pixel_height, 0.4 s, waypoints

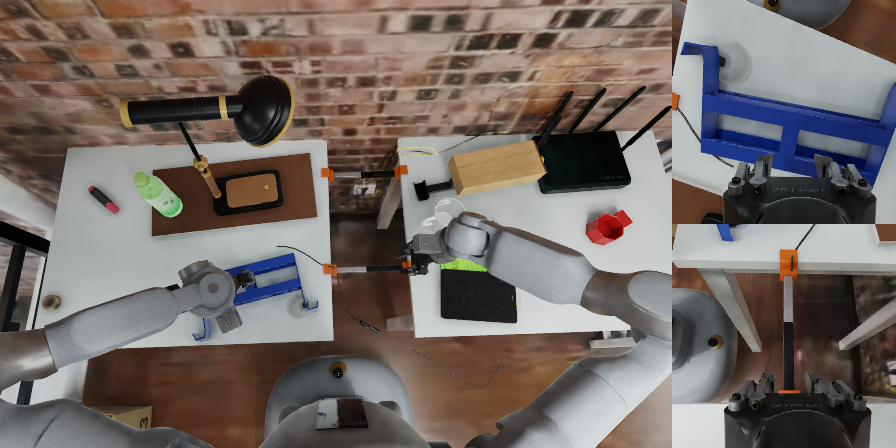R 175 1116 244, -37 93 0, -3 -1 100, 36. L -243 1050 183, 1 97 23, -91 10 -40, 50. Camera 1148, 0 95 31, 100 0 0

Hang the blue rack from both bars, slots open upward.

R399265032499499500501 L247285087501519513501
